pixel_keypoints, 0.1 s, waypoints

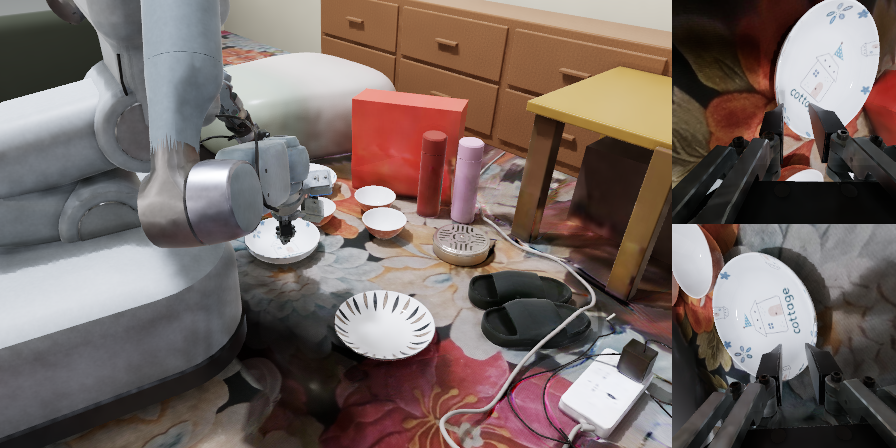R -115 31 1206, -8 47 88, 14 88 -45, 22. L -172 -154 1506, 43 61 67, 76 -64 10, 22. Camera 758, 0 -85 -53

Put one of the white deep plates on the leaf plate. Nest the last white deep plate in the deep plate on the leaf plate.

R449483499448508500450537497 L416371503445409503431425503
